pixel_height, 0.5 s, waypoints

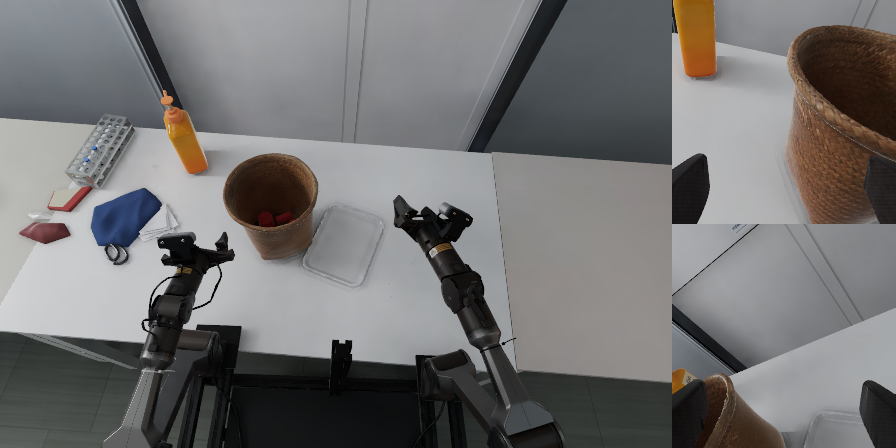R 193 712 453, -27 22 94, 80 60 9, 87. L -290 811 421, 5 40 91, 99 -15 1, 86. Camera 1073, 2 87 50, 100 -2 0

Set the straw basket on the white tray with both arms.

R383181368480484487488 L211222282481496493489
